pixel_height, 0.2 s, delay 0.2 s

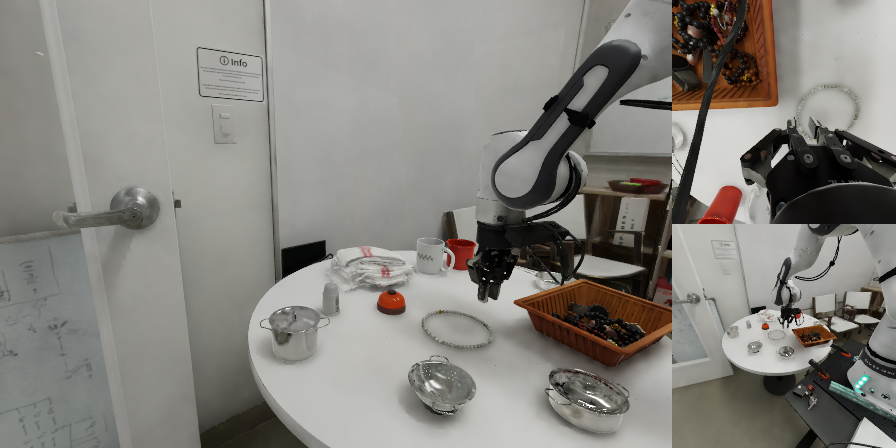R 334 329 678, 0 100 -1, -91 0 -42, 25. Camera 403, 0 25 97, 100 -1 0

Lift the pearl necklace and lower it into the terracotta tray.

R483301056501502501501
